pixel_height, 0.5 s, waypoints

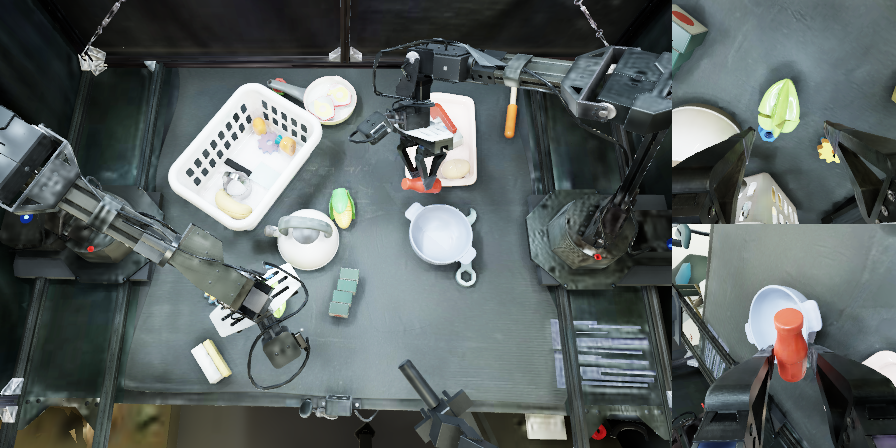R 150 799 354, 6 73 -68, -37 65 66, 28. L -135 841 141, 3 100 7, -83 7 -55, 61. Camera 925, -1 95 32, 100 1 0

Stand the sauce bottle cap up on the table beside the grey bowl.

R416173121480466528472 L266300084500500500500
